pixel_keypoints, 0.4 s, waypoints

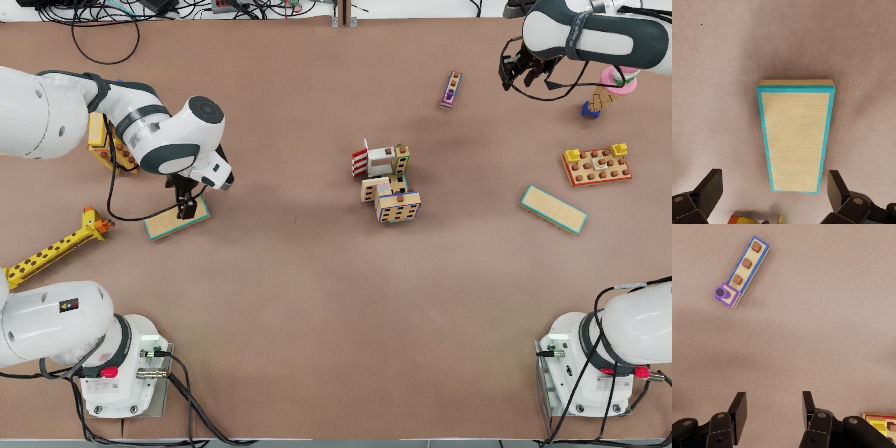R 430 -332 1009, 1 35 94, 98 -21 7, 50. L -405 -55 1071, -45 46 76, 40 87 -29, 88. Camera 1038, -1 -35 -94

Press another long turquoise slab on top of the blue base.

R702235500667294501692287500 L347439503344506499332457501
